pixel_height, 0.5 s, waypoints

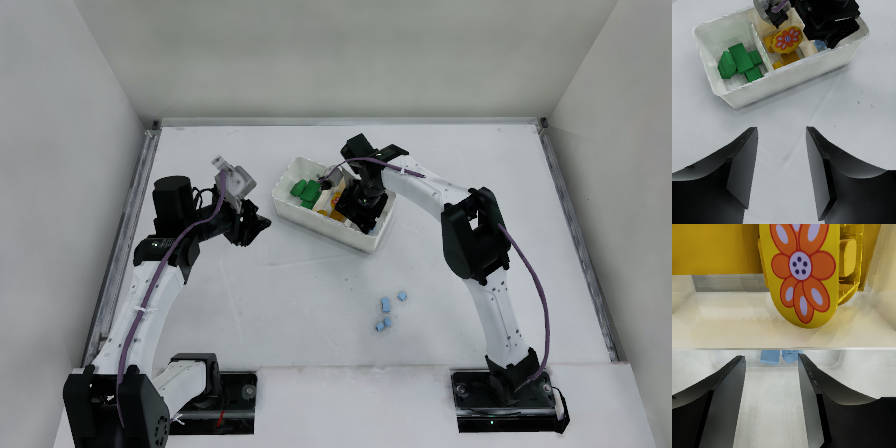R 76 928 567, -24 97 11, 42 0 91, 42. L -155 751 476, 70 36 62, 67 -2 -74, 41. Camera 969, 0 86 52, 100 0 0

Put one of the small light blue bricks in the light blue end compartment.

R367221042499500499502 L259214217500500500499
